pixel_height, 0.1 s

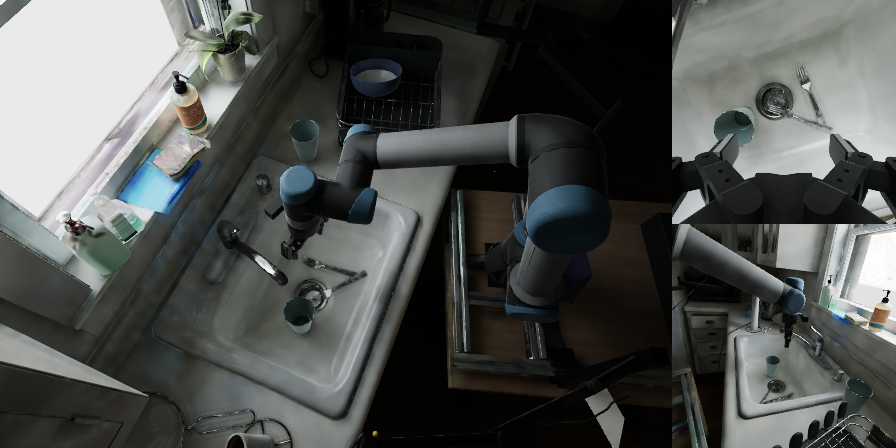R -75 1005 453, 0 100 0, 65 0 76, 85. Camera 1142, 0 89 45, 100 0 0

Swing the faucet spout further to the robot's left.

R305247128500499500500
